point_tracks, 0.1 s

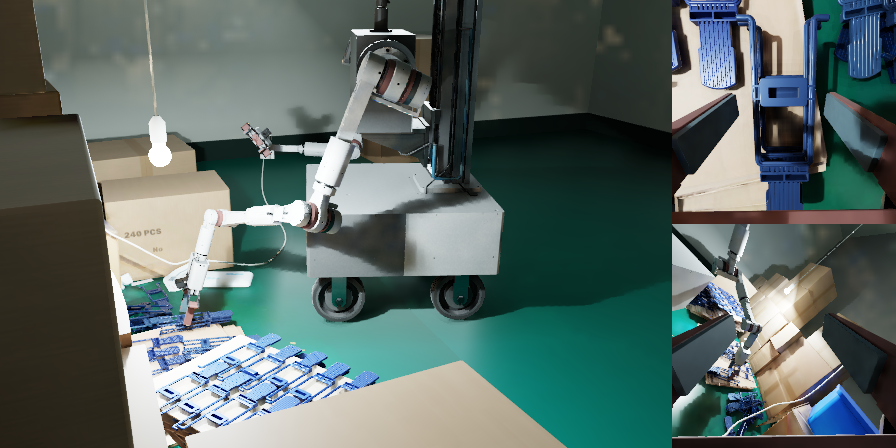R -287 -288 2214, -3 17 -98, -63 -77 -11, 73. L -446 276 1883, -29 93 23, -34 -32 88, 74. Base. Head -5 58. Camera 975, 0 -94 -34
0: (258.7, 139.6, 2.332)
1: (262.1, 151.5, 2.220)
2: (244.9, 130.5, 2.209)
10: (194.5, 280.4, 1.855)
11: (182.9, 310.4, 1.924)
12: (187.2, 324.8, 1.841)
base: (0.000, 0.000, 0.000)
head: (-0.079, 1.005)

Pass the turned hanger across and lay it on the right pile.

0: (258.7, 139.6, 2.332)
1: (262.3, 151.6, 2.220)
2: (244.7, 130.3, 2.209)
10: (195.0, 279.6, 1.857)
11: (183.4, 309.4, 1.926)
12: (188.0, 324.0, 1.842)
base: (0.000, 0.000, 0.001)
head: (-0.077, 1.005)
